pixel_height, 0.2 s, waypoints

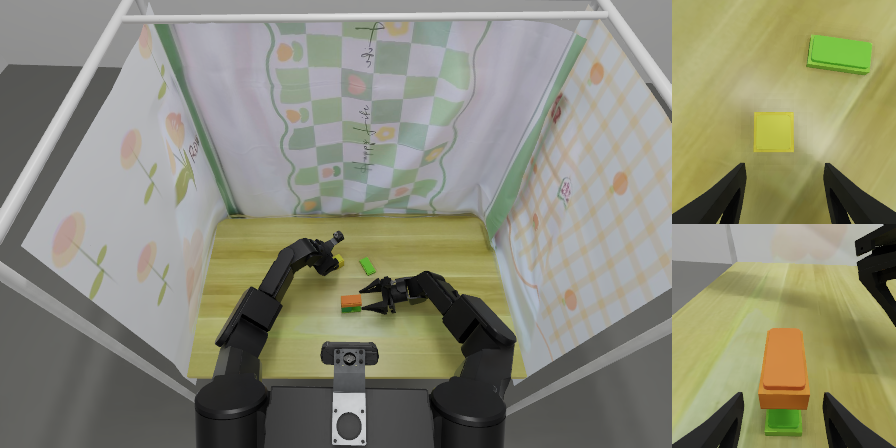R 65 1189 516, -96 25 -8, -9 -1 100, 52. L -39 1182 651, 43 86 27, 56 -1 -83, 52. Camera 1249, -2 83 56, 100 2 0

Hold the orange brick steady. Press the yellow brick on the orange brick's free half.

R364300059500500500502 L333258077502500499501
